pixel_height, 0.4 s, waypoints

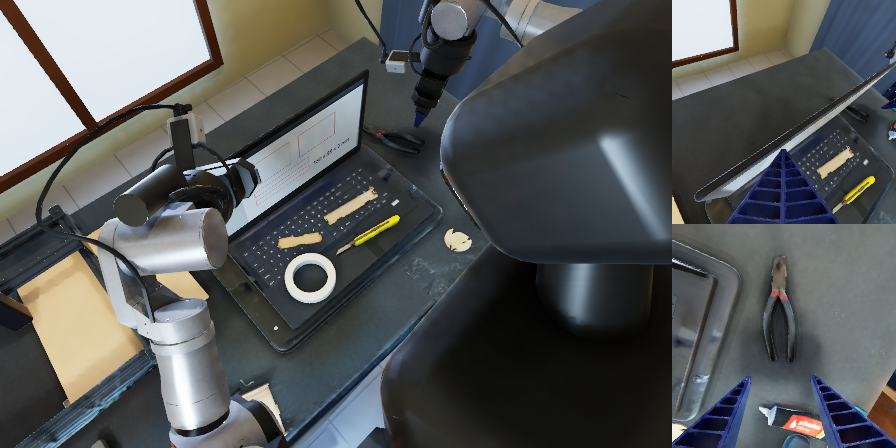R 192 732 708, -16 98 8, 41 0 91, 61. L -166 576 442, 7 54 84, 97 -24 7, 0. Camera 845, 0 87 50, 100 0 0

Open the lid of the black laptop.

R421114113500500500501 L214147262501499500501
